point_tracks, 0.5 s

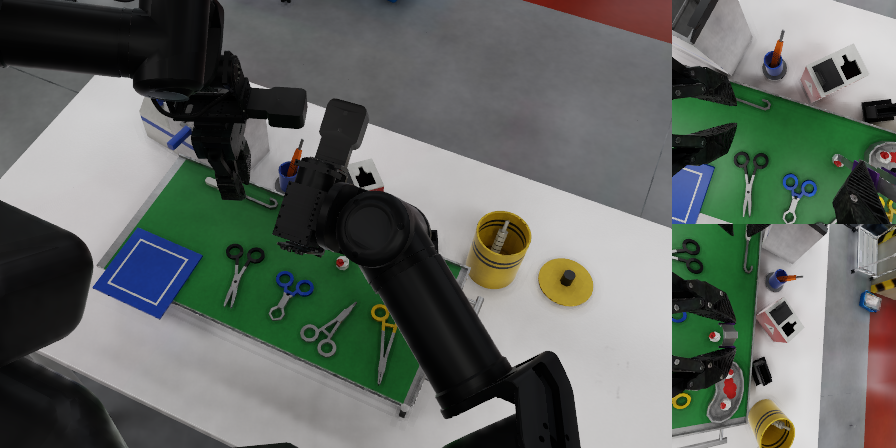R 14 -8 999, 18 5 98, 94 29 -19, 33. L -146 -56 1079, 10 53 84, -12 85 -52, 24. Camera 1007, 0 -55 -83
0: (329.6, 212.6, 0.881)
1: (328.3, 212.6, 1.004)
2: (363.4, 223.6, 0.994)
10: (223.2, 138.2, 0.978)
11: (238.4, 199.3, 1.068)
12: (243.9, 175.6, 1.091)

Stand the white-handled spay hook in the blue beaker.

0: (329.2, 212.7, 0.882)
1: (328.6, 212.8, 1.004)
2: (362.5, 223.2, 0.995)
10: (237.0, 120.3, 0.984)
11: (236.0, 181.8, 1.075)
12: (250.8, 161.8, 1.096)
